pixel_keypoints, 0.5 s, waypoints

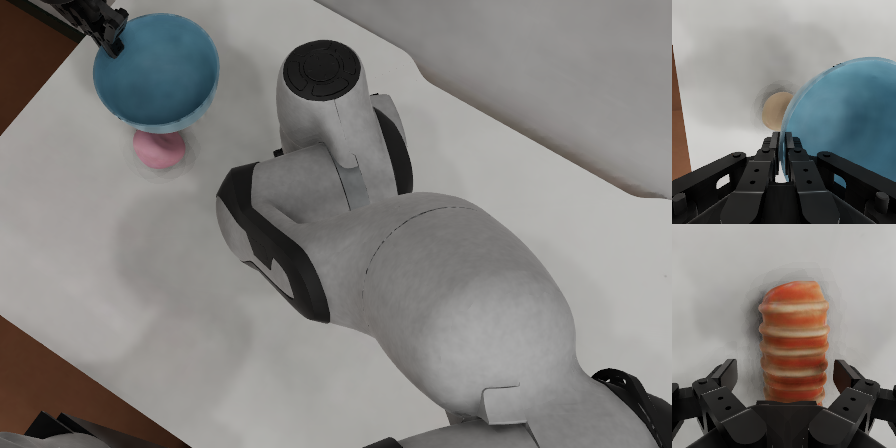R -16 -35 1034, -1 31 95, 29 91 -30, 85. L -274 -220 984, 18 43 88, 82 43 -38, 5. Camera 1010, 0 -32 -95

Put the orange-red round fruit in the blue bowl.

R506396416495398428514519423 L227133501280233502268224500
